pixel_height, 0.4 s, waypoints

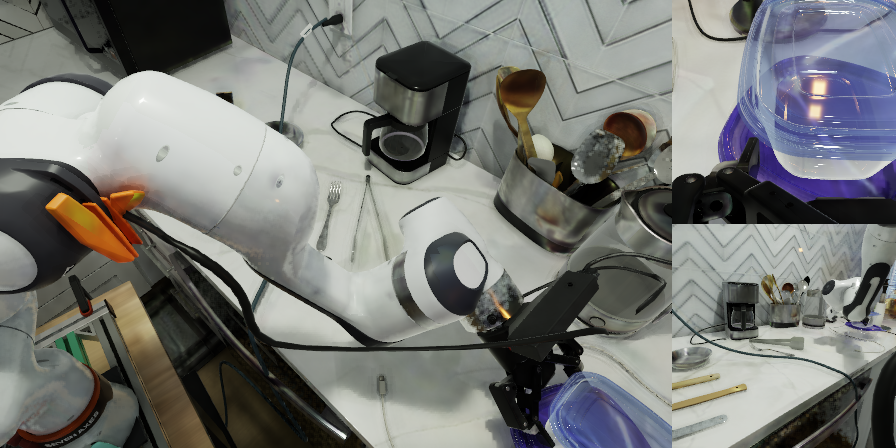R 314 573 136, 58 52 -63, -74 1 -68, 95. Camera 654, 0 77 64, 100 0 0

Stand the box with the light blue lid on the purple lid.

R535375119499501502500
